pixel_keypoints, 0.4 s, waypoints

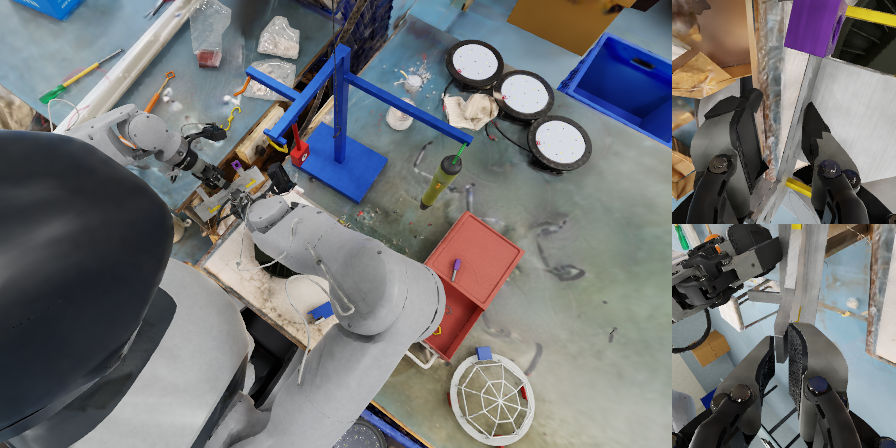R -249 -58 839, -56 -27 78, 42 72 55, 8. L -317 -114 936, 45 38 81, 75 32 -57, 22. Camera 992, 0 -31 -95

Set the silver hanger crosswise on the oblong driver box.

R418483500398461503404471497 L352403503391440503384436499
